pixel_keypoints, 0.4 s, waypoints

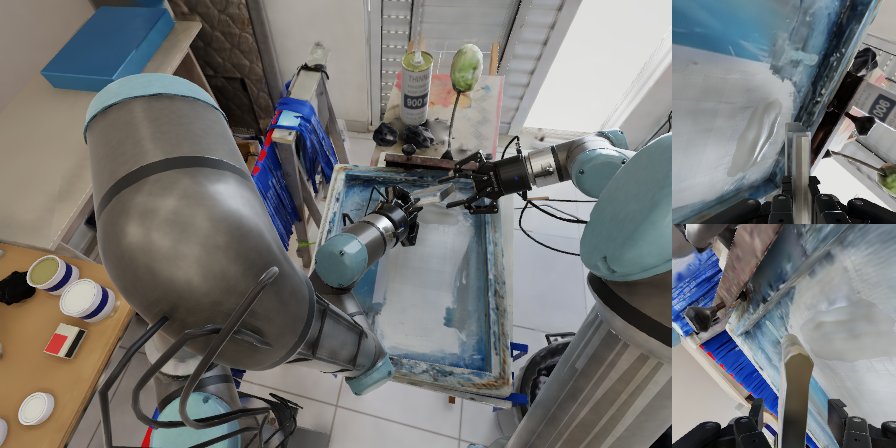R 250 -71 808, -83 22 52, 36 91 19, 56. L 174 -41 783, 56 -33 76, -31 -93 -17, 14. Camera 775, -13 -53 -84

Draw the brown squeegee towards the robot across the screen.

R665433502608449509610462495 L556499500577466502581480500
